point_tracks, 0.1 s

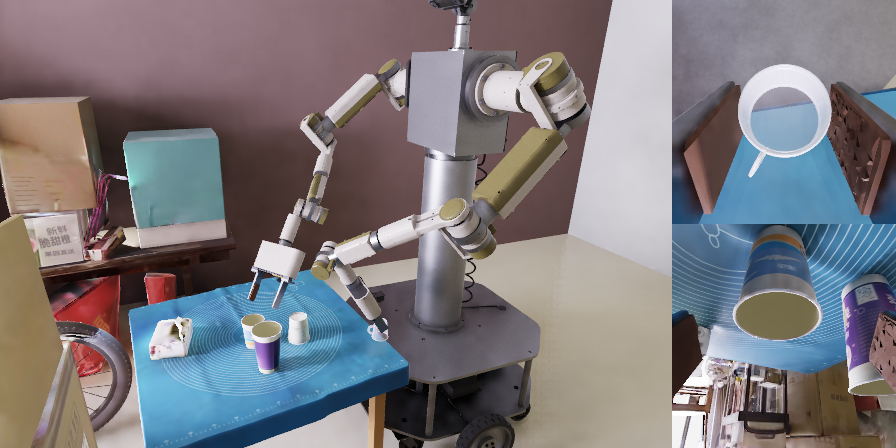R -211 222 1300, -32 92 -21, 83 18 -52, 84. L 130 295 1318, 48 76 45, 30 33 -89, 40. Camera 783, 0 -94 -34
0: (278.4, 261.4, 1.325)
1: (251.1, 295.3, 1.327)
2: (277.7, 304.7, 1.273)
10: (361.2, 295.6, 1.265)
11: (383.7, 328.7, 1.291)
12: (375.7, 317.9, 1.345)

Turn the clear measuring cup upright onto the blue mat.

0: (278.9, 256.1, 1.321)
1: (255.8, 291.7, 1.336)
2: (279.6, 299.4, 1.270)
10: (360.0, 287.4, 1.251)
11: (378.5, 316.9, 1.300)
12: (376.0, 313.1, 1.318)
